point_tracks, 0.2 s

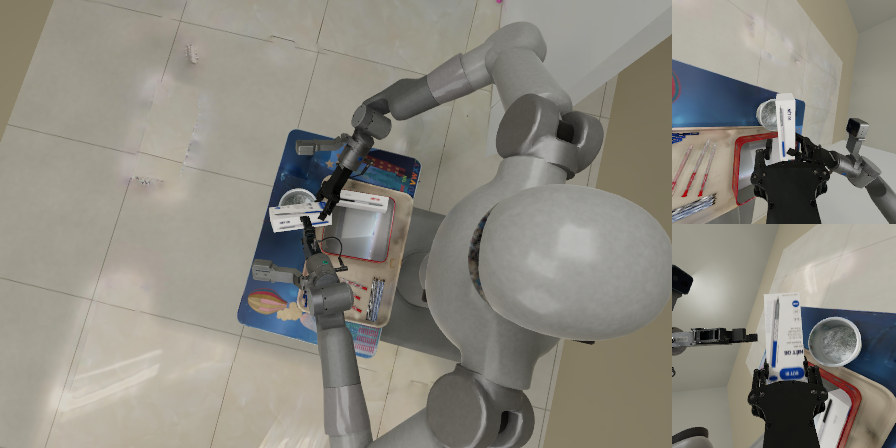R -41 -41 1203, -50 79 34, -26 -51 82, 58. L -77 19 1136, -26 -51 82, 0 -85 -53, 59. Camera 1348, 1 -13 -99
0: (343.8, 170.3, 1.162)
1: (324.0, 215.8, 1.171)
2: (317.2, 201.4, 1.235)
10: (316.0, 259.5, 1.038)
11: (304.4, 218.0, 1.115)
12: (305.5, 244.7, 1.157)

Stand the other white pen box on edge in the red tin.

0: (344.0, 170.2, 1.162)
1: (322.3, 211.9, 1.187)
2: (319.0, 205.0, 1.218)
10: (315.6, 257.6, 1.044)
11: (304.0, 216.4, 1.121)
12: (305.3, 243.0, 1.163)
